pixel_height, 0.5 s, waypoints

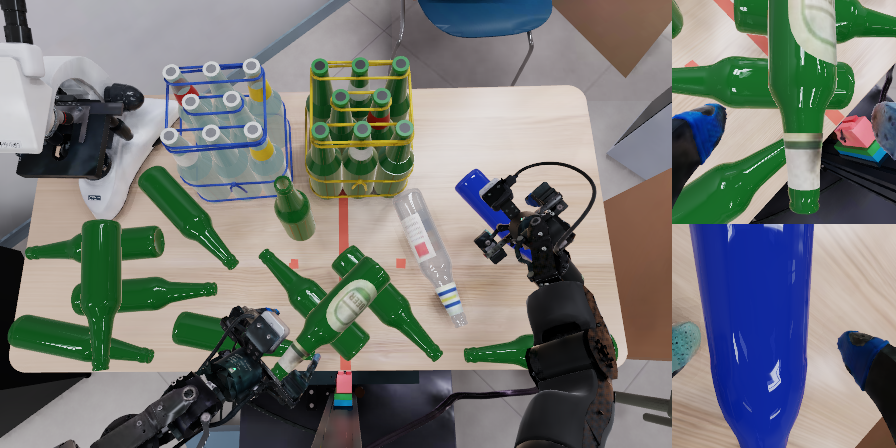R 322 834 221, 7 92 39, 73 -31 60, 93. L -81 713 -3, 57 70 42, 70 -16 -69, 91. Camera 873, -2 97 25, 100 2 0

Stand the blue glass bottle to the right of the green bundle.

R508219038500500500500 L304337151496500502501
